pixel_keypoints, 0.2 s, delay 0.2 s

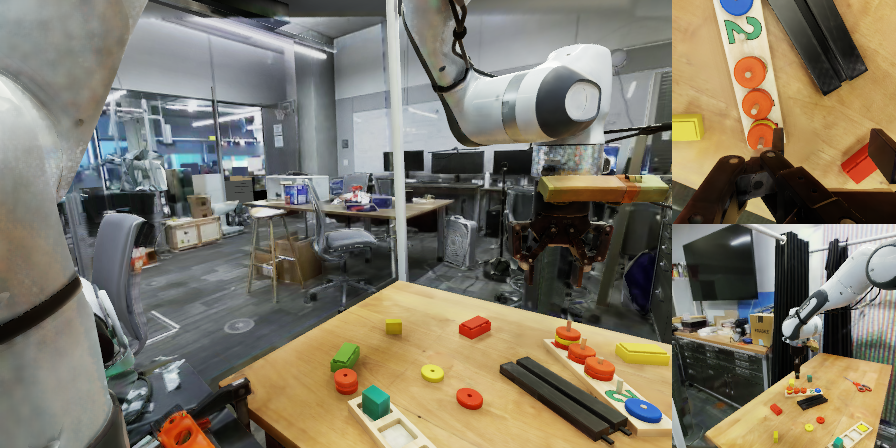R 352 93 545, 4 98 20, -98 -1 21, 62. Camera 366, -3 -98 -20

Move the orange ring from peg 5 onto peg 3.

R747489508767597514711595501
